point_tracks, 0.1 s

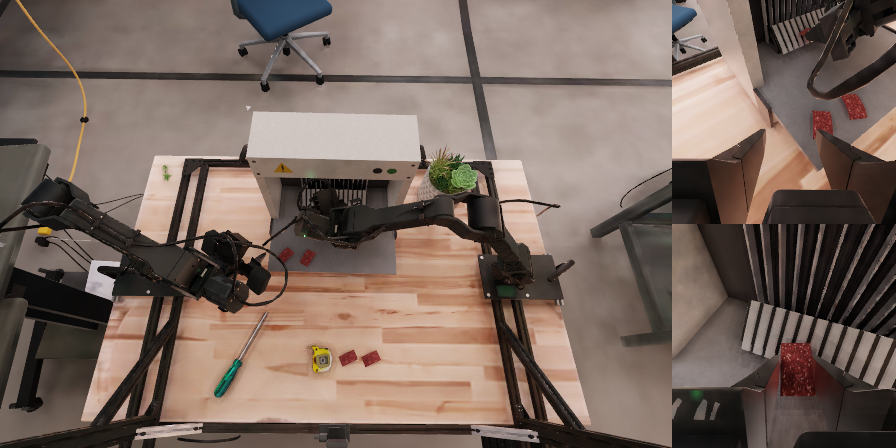R -33 -50 928, -25 -43 87, 95 -29 13, 25. L -201 67 841, 46 -29 84, 80 55 -24, 42. Camera 932, 1 -41 -91
0: (334.7, 224.8, 0.824)
1: (316.0, 208.2, 0.925)
2: (331.6, 203.7, 0.931)
10: (219.5, 270.8, 0.740)
11: (264.7, 258.2, 0.834)
12: (246.2, 244.0, 0.849)

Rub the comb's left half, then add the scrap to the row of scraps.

0: (325.8, 223.8, 0.824)
1: (311.7, 206.6, 0.926)
2: (318.6, 204.4, 0.929)
10: (219.4, 270.9, 0.740)
11: (264.8, 258.3, 0.833)
12: (246.2, 244.0, 0.848)
